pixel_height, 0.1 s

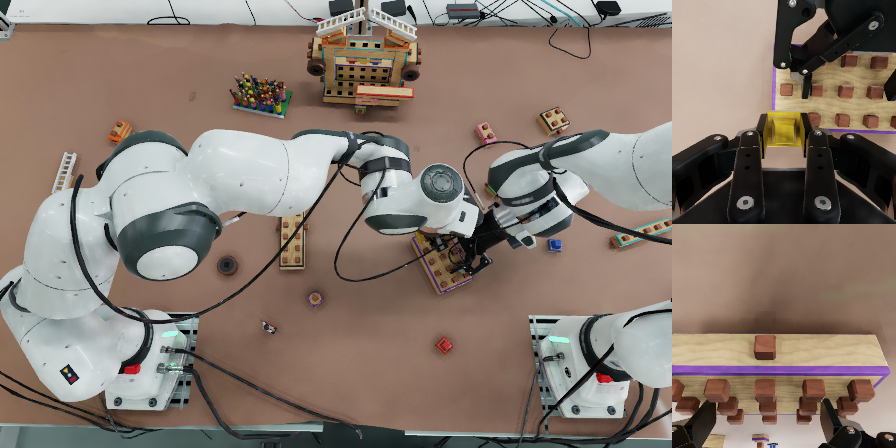R 266 1005 255, -63 72 -29, 41 -1 -91, 87. L 216 954 305, 13 99 7, 43 1 -90, 30. Camera 1044, -1 95 33, 100 1 0

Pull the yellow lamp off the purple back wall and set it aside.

R443257043500500501499 L425233090500500500470
